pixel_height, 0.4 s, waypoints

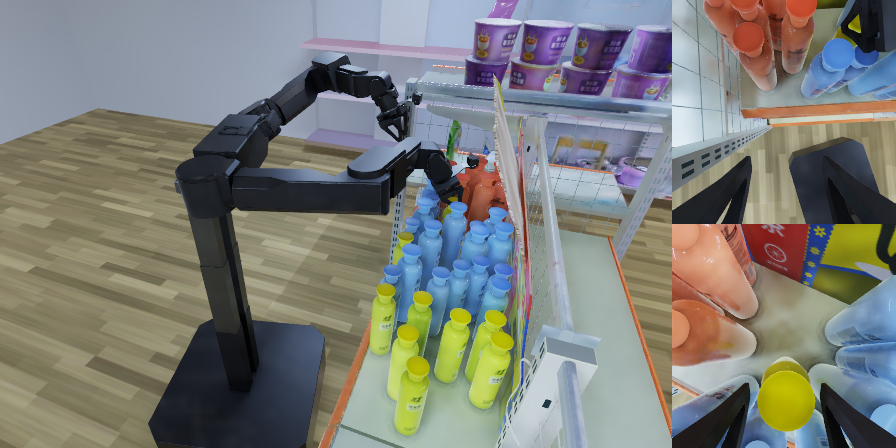R 341 590 986, 52 86 5, 9 1 -100, 55. L 205 470 1183, 44 88 -19, -40 0 -92, 54. Base. Camera 770, 0 56 83, 100 0 0

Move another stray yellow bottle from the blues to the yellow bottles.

R454202174500500500501 L402135300500499502502 B500500500
